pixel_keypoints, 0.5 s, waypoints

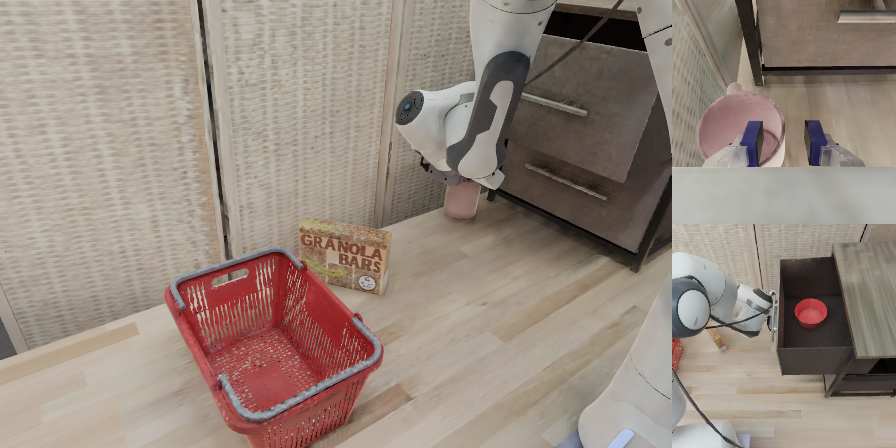R 318 -105 1038, 63 35 70, 55 44 -71, 35. Camera 544, 3 -86 -51

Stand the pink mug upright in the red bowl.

R618409520630435521651451517
